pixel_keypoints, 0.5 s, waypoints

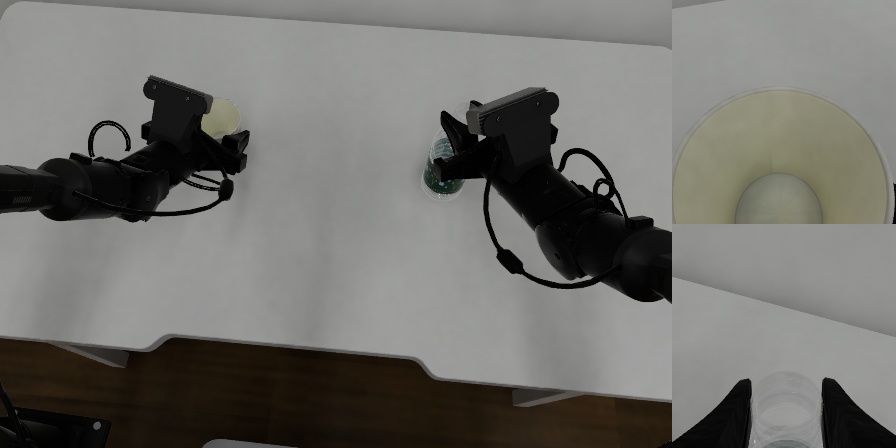R 152 -127 618, -34 -65 68, 93 -32 16, 33. L -165 -135 729, 31 -46 83, 93 34 -15, 67. Camera 694, 0 -40 -92

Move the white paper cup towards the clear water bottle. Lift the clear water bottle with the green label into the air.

R713436449622354442657332444 L392400499467381491419343497
